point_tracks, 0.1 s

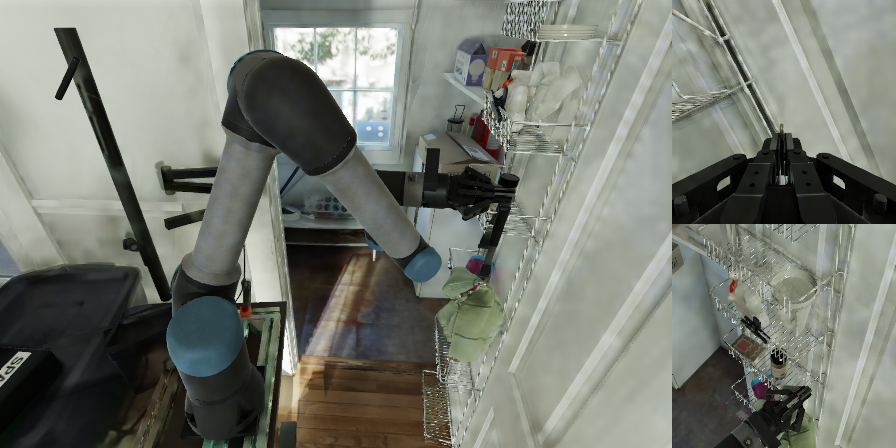R 336 -58 655, 96 9 -26, -22 83 -51, 5. Camera 659, 0 -84 -54
0: (440.9, 191.1, 0.686)
1: (503.2, 190.2, 0.661)
2: (503.7, 200.0, 0.648)

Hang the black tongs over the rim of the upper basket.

0: (441.3, 187.4, 0.672)
1: (505.1, 187.4, 0.645)
2: (505.6, 195.4, 0.635)
